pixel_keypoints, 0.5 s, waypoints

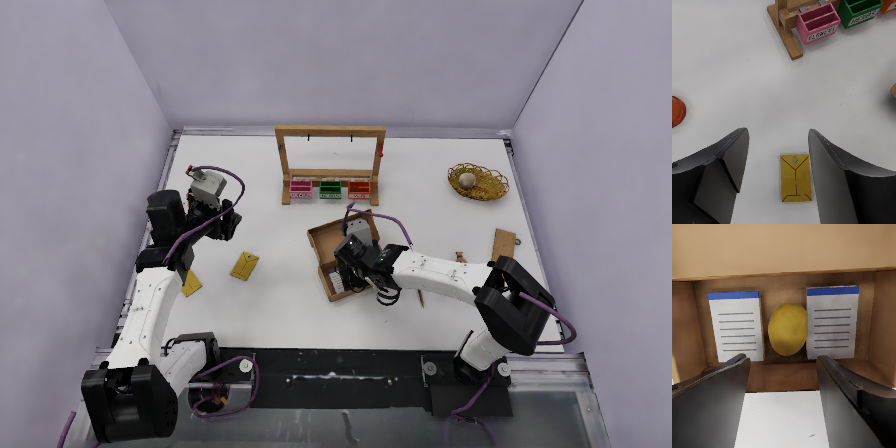R 57 132 979, -16 0 99, 95 -26 16, 53. L -259 -26 904, 38 -49 78, 91 37 -21, 52. Camera 974, 1 -50 -87

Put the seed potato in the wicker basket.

R531583528506578525534565525 L359523500407493499379475501
